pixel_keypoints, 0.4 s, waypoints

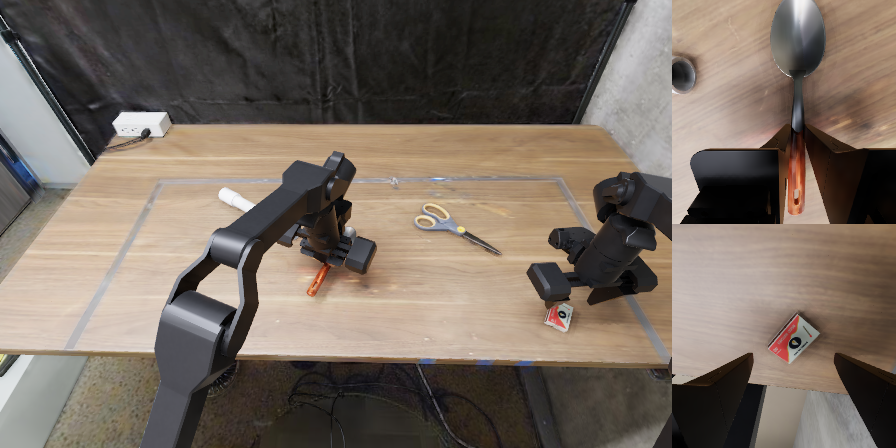R 412 137 651, 0 71 71, 99 -7 7, 75. L -15 75 747, 9 55 83, 91 30 -30, 10. Camera 632, -2 -68 -73

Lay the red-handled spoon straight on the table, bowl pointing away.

R768550500 L511520474517564488506562478
